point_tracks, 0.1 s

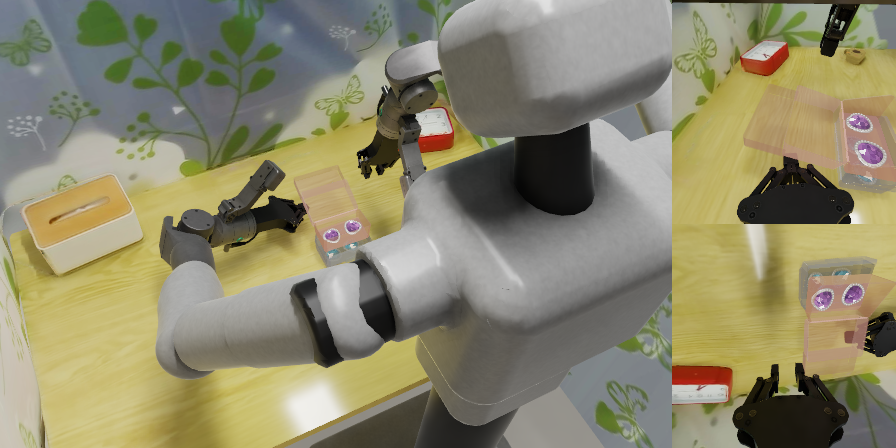R 72 -102 1228, -19 47 86, -91 25 -34, 22. L -63 -32 1281, 74 -21 65, 61 63 -49, 0. Camera 1043, 0 -61 -79
0: (389.9, 134.2, 1.125)
1: (382.9, 168.9, 1.235)
2: (363.8, 173.6, 1.221)
10: (256.2, 220.3, 1.204)
11: (307.7, 211.3, 1.276)
12: (302.0, 205.2, 1.286)

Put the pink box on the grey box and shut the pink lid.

0: (414.6, 128.3, 1.121)
1: (410.1, 158.6, 1.240)
2: (374.3, 166.8, 1.211)
10: (253.9, 211.3, 1.185)
11: (306.3, 202.1, 1.257)
12: (300.4, 196.0, 1.267)
